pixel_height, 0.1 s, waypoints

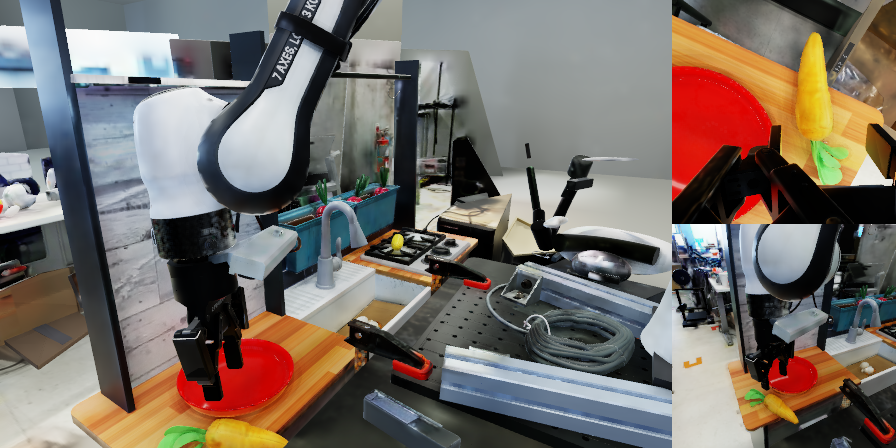R -139 338 445, 12 99 -8, -14 -6 -99, 63. Camera 440, 0 29 96, 100 0 0

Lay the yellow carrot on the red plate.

R226388087500500501494
